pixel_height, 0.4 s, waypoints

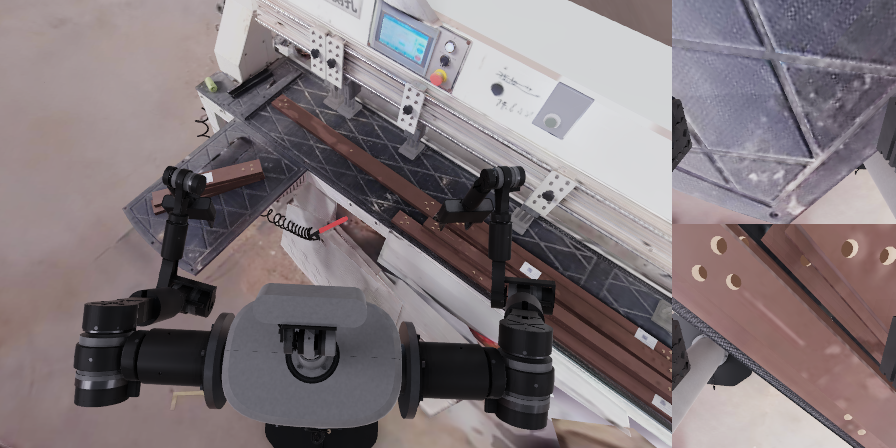R 404 1174 594, -4 100 1, 100 3 6, 80. L -444 1215 620, -2 100 1, 100 2 -5, 80. Camera 1287, 1 89 45, 100 -1 0

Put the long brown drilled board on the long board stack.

R423210094513460521499 L200223072
